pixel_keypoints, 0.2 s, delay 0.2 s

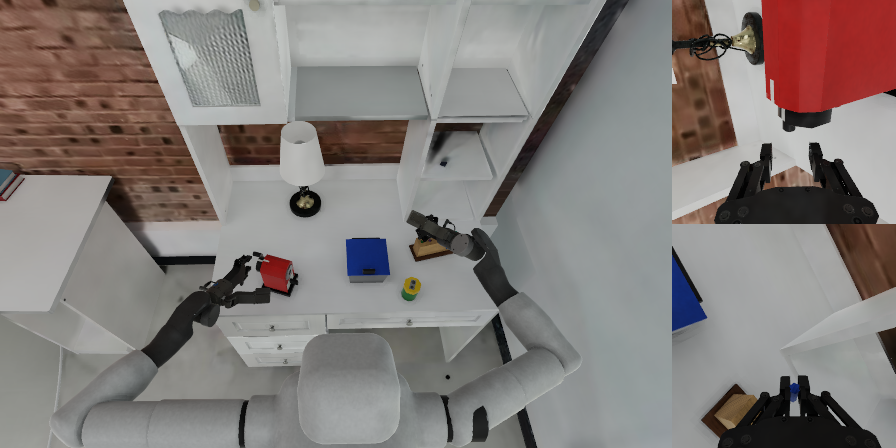R 277 -2 1247, -33 -27 90, 44 -89 -10, 7. L -284 127 1197, 26 -39 88, -16 88 44, 34. Camera 1195, 1 -57 -82

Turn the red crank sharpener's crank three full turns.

R599517499576504499579498499 L394588500412571502413546498
